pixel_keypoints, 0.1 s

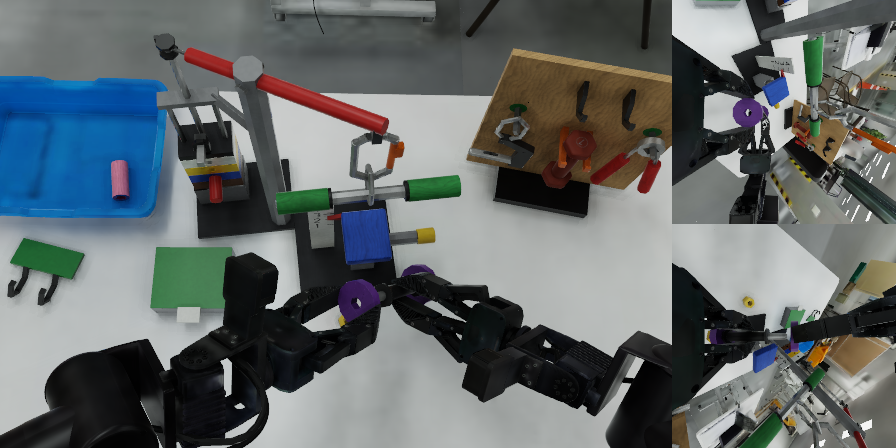R 90 90 889, -75 -33 57, 21 -94 -28, 19. L 25 101 817, 65 -26 71, 75 34 -56, 56. Camera 1012, 0 -33 -94

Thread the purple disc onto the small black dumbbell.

R643656500563611498568588503 L459675508544636512506606502
